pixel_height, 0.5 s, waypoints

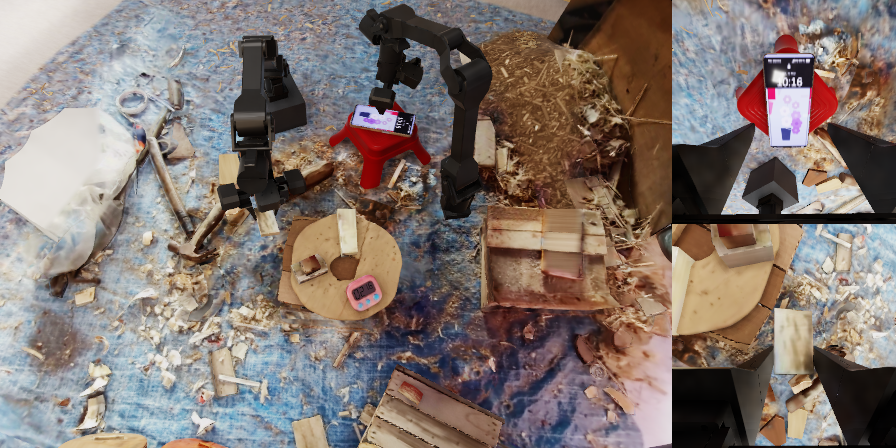R -161 924 582, 1 97 -26, -94 -8 -32, 37. L 132 932 948, 0 100 0, -25 0 -97, 85. Camera 1141, 0 86 51, 100 0 0

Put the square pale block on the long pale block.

R327216222485522496463 L385099210499501500501
